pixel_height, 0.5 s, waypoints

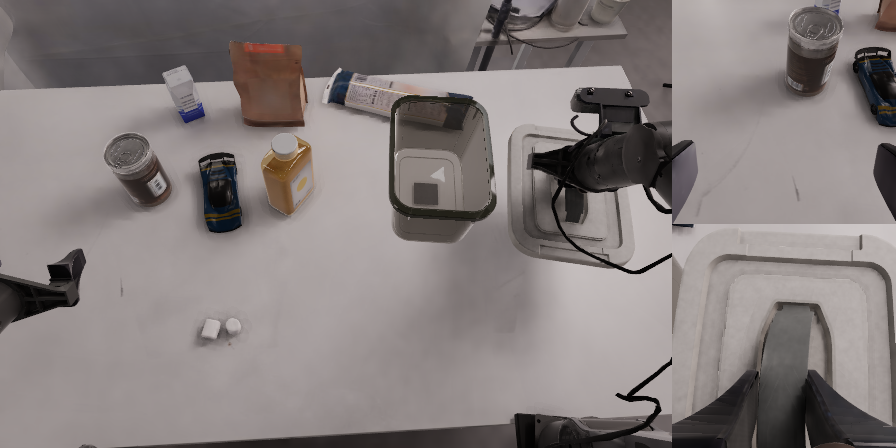R 340 557 381, 8 88 47, 99 -2 -14, 24. L -376 537 234, -1 57 82, 100 0 2, 98. Camera 739, 0 88 47, 100 0 0

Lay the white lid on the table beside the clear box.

R571218078504500502476 L033261202499500500501
